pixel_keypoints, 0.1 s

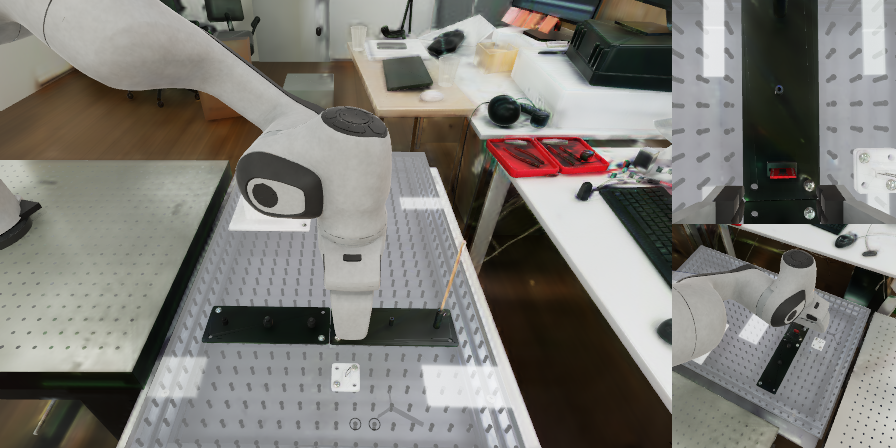R 22 115 560, 1 79 61, -3 61 -79, 41. Camera 504, 0 -77 -63

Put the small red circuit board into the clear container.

R515541514513601518513652514
